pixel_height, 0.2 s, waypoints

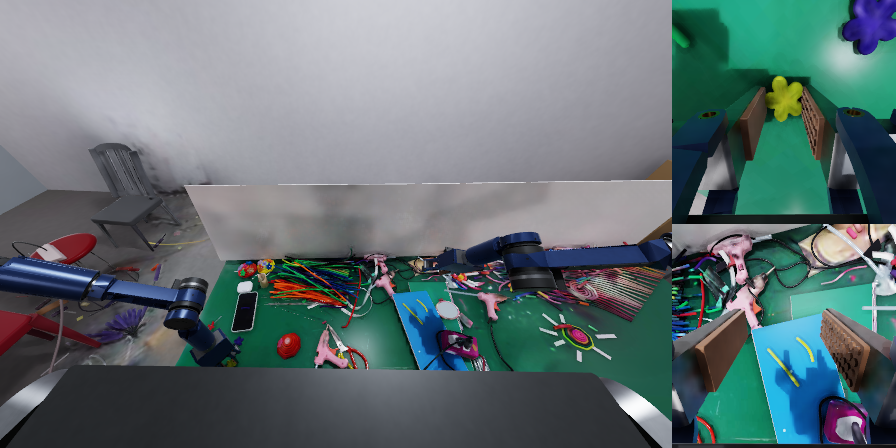R 333 604 430, -11 90 42, 98 16 -9, 52. L -336 807 206, 0 100 0, 67 0 74, 26. Base. Camera 822, 1 67 74, 100 -1 0

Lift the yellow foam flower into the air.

R433270218500500500501 L230364015500500500494 B500500500
